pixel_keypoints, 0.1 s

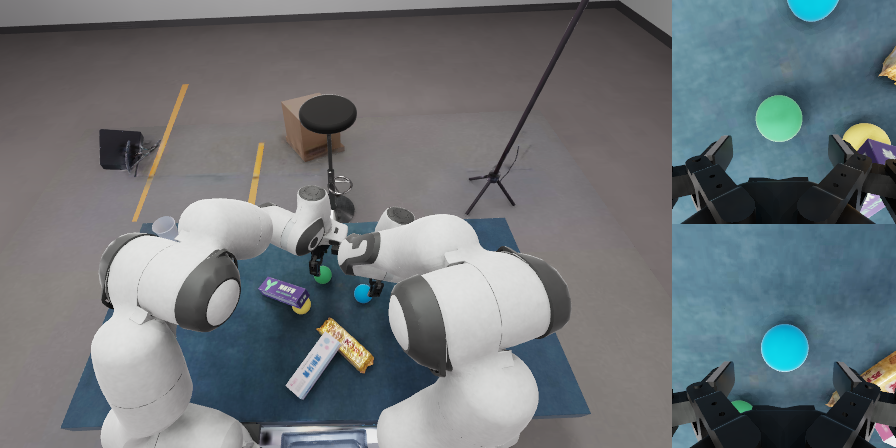R 106 180 1074, -15 62 77, 3 78 -62, 85. L -50 126 1117, 3 63 78, -23 76 -60, 85. Camera 1069, -3 -62 -79

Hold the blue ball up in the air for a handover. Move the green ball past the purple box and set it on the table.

L483526505482577505490538505
